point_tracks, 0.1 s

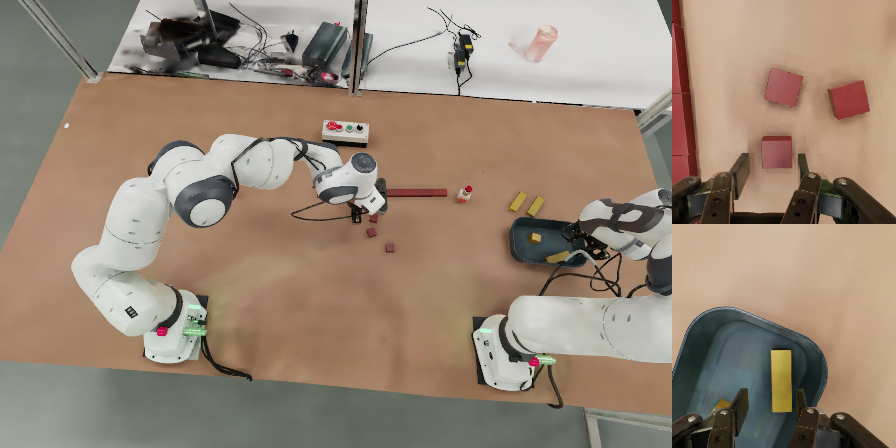R 792 77 1155, -2 39 92, 29 88 -37, 47. L 68 -35 1272, -2 39 92, 2 92 -39, 48. Camera 1178, 2 -39 -92
0: (602.1, 234.0, 1.045)
1: (570.5, 238.0, 1.168)
2: (581.6, 256.6, 1.143)
10: (357.2, 199.5, 1.161)
11: (355.1, 223.0, 1.258)
12: (354.4, 206.1, 1.285)

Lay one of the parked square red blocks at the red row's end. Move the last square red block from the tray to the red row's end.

0: (602.0, 234.1, 1.045)
1: (570.5, 238.0, 1.168)
2: (581.5, 256.6, 1.143)
10: (358.4, 201.1, 1.168)
11: (356.4, 224.5, 1.265)
12: (355.5, 207.6, 1.292)
